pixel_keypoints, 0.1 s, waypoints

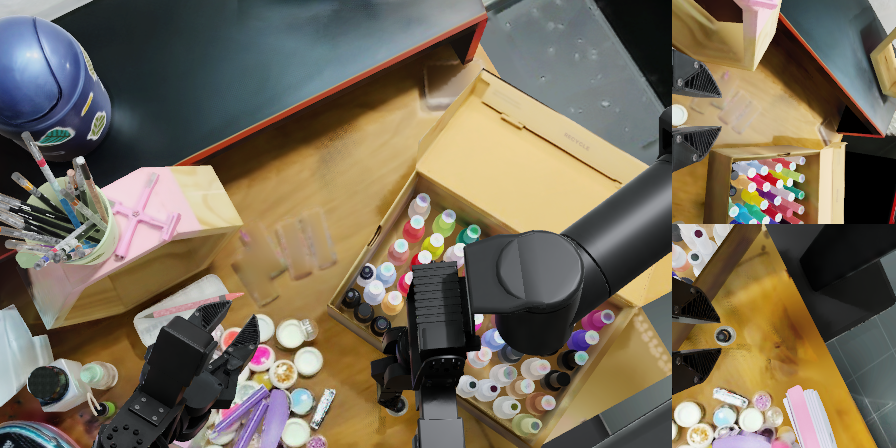R 76 202 1055, -4 47 88, -100 0 -5, 24. L -109 105 984, 35 -45 82, 86 50 -9, 29. Camera 1203, 0 -21 -98

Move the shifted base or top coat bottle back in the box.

R573722504582762506548766507 L346743498420663499379626500
